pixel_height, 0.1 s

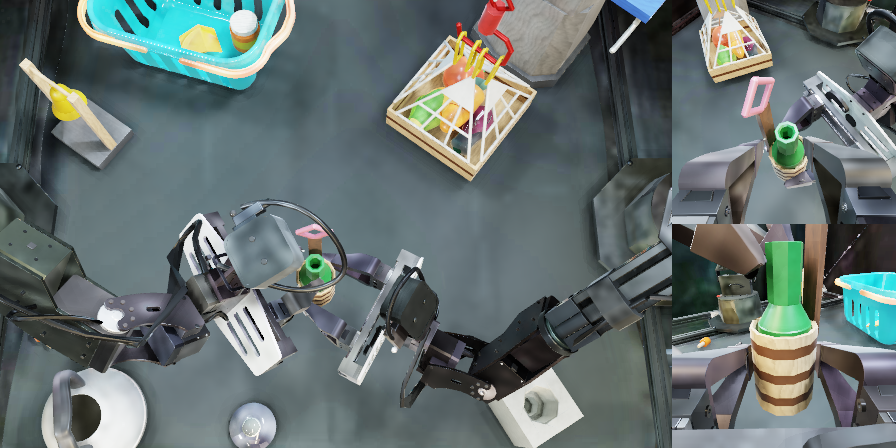R -21 703 147, -87 6 48, 49 5 87, 40. L -32 633 146, 65 65 40, 51 1 -86, 31. Camera 848, 0 96 29, 100 0 0

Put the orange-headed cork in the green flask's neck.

R315278145500501500460 L264282238499503500501
